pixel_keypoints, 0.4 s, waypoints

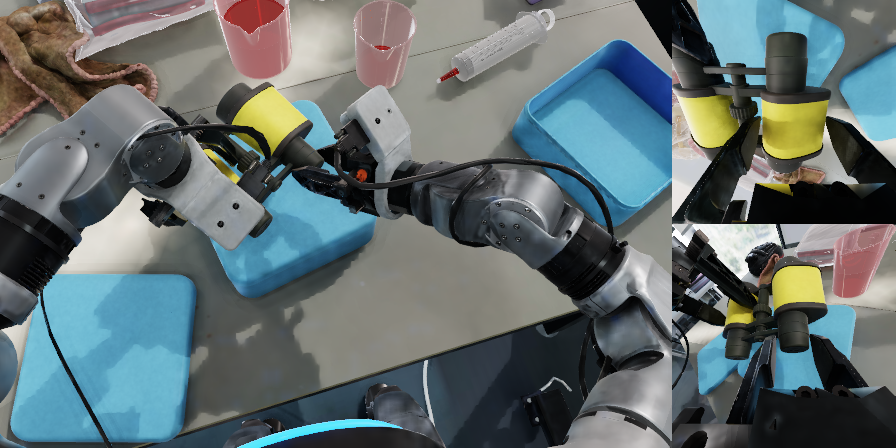R -25 -62 600, -80 -24 55, 58 -56 59, 34. L -134 -36 587, 10 17 98, -64 77 -6, 68. Camera 667, 0 -37 -93

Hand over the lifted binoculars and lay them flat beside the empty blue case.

R573448501469420518480405484 L324397499356474501385421497
